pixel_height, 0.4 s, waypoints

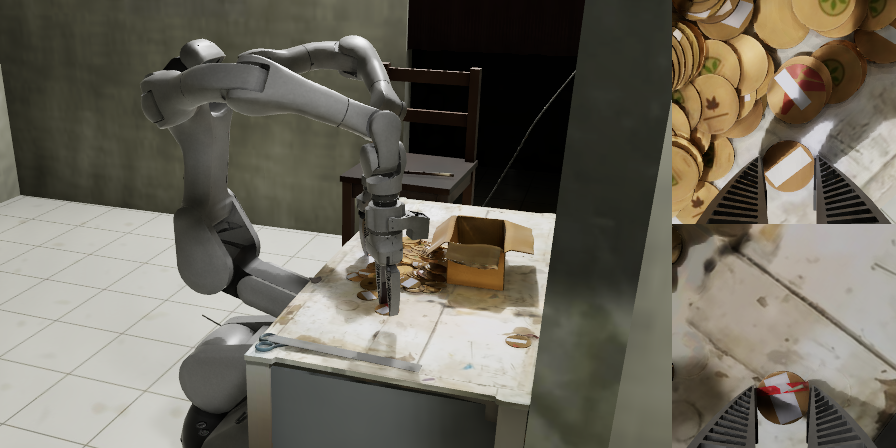R 116 737 1502, 5 100 2, 31 0 -95, 50. L 112 781 1943, 1 100 0, -90 1 -43, 50. Camera 796, 0 34 94, 100 0 0

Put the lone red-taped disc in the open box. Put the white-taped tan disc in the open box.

R408266128506507485497 L376248015500500500495
